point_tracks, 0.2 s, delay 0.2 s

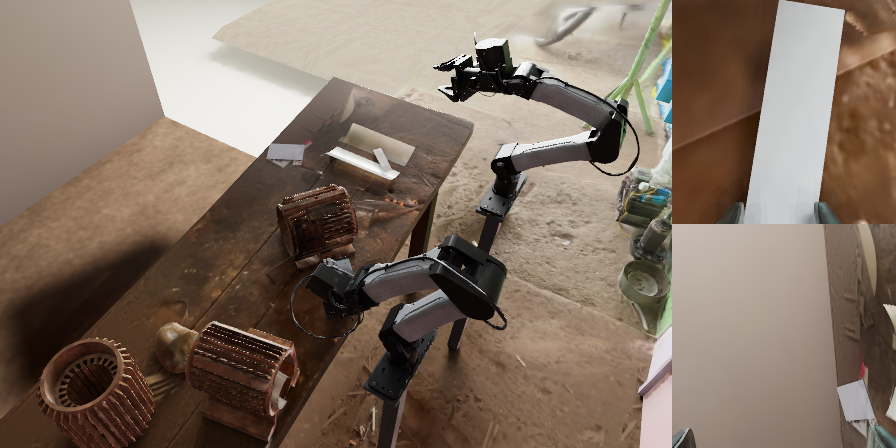R 285 -400 1431, -64 -26 72, 28 80 53, 60. L 16 186 1278, -9 13 99, 96 -24 12, 24. Camera 1093, -1 -67 -75
0: (477.7, 79.8, 1.344)
1: (438.3, 63.2, 1.409)
2: (443.3, 90.9, 1.452)
10: (347.8, 301.3, 1.160)
11: (351.1, 298.3, 1.281)
12: (333.6, 302.9, 1.276)

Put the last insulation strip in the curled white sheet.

0: (477.7, 79.9, 1.344)
1: (438.2, 63.1, 1.409)
2: (443.2, 91.0, 1.452)
10: (344.9, 296.0, 1.151)
11: (345.5, 292.1, 1.272)
12: (329.1, 295.7, 1.266)
